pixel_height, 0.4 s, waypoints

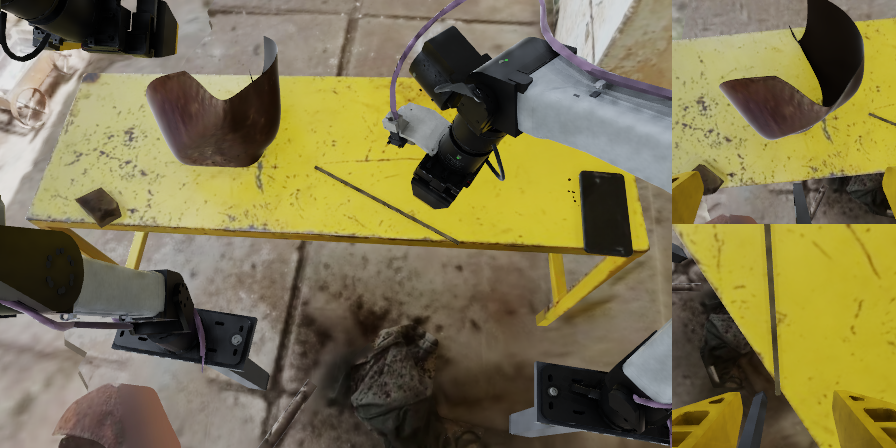R 99 588 353, -18 97 14, 57 -1 82, 46. L -284 390 448, 9 87 49, 99 -1 -16, 94. Camera 718, -7 89 44, 100 8 0

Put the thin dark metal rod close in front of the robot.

R476182160499497503501
